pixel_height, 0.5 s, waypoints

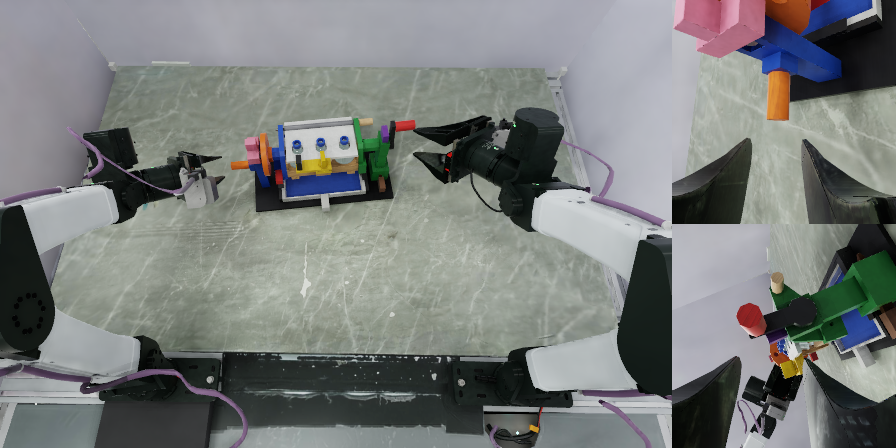R 160 561 403, -55 39 74, 8 90 -42, 45. L -233 628 390, 79 39 47, 10 68 -73, 36. Camera 720, 0 92 39, 100 0 0

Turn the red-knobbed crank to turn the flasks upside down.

R424136170504500501501 L221171094498504495499
